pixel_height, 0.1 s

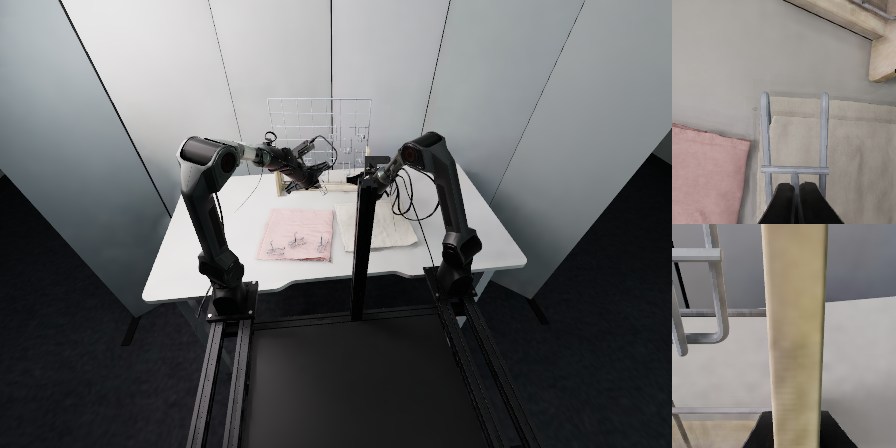R 122 692 980, 1 41 91, 100 -1 0, 11. L -63 623 830, 40 76 52, 83 -54 15, 2. Camera 780, 0 70 72, 100 0 0

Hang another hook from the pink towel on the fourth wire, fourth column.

R367176089500500500489 L317172184541500509498
